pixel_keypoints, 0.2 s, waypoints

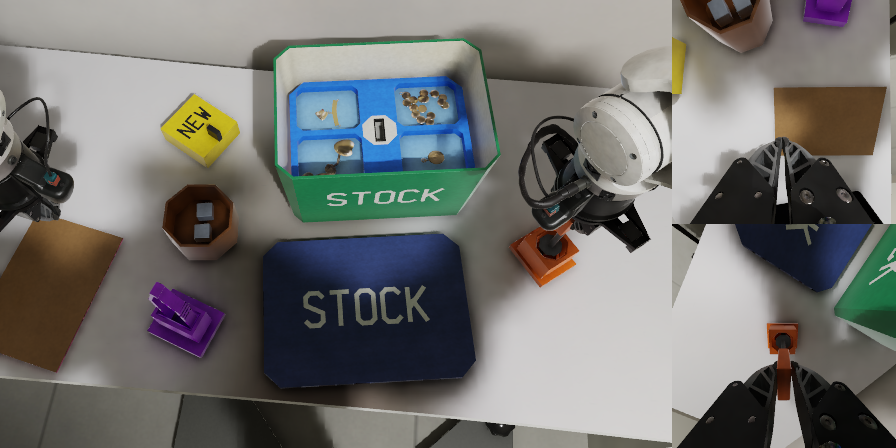R 288 -8 721, 10 34 94, -52 -79 34, 13. L -372 -16 779, -1 40 92, -31 87 -38, 0. Camera 787, 0 -40 -92

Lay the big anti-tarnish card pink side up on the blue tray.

R766438517741507517730489511 L170416500212492500220472500
